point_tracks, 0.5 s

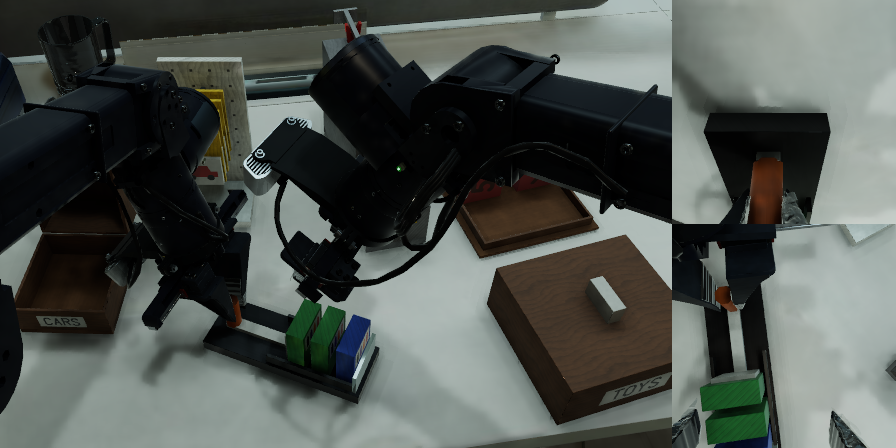R -11 25 610, -41 40 82, 50 -65 57, 59. L -103 81 683, 30 73 61, 38 -68 63, 15. Camera 602, 0 -68 -73
0: (387.7, 192.5, 0.512)
1: (299.5, 283.2, 0.587)
2: (345.2, 223.0, 0.632)
10: (178.8, 216.5, 0.609)
11: (240.0, 292.8, 0.694)
12: (223.4, 319.4, 0.672)

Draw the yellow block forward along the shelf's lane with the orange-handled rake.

0: (443.5, 163.0, 0.548)
1: (346.4, 165.3, 0.649)
2: (420.5, 139.0, 0.670)
10: (192.6, 221.2, 0.605)
11: (250.1, 300.0, 0.688)
12: (237.5, 320.9, 0.671)
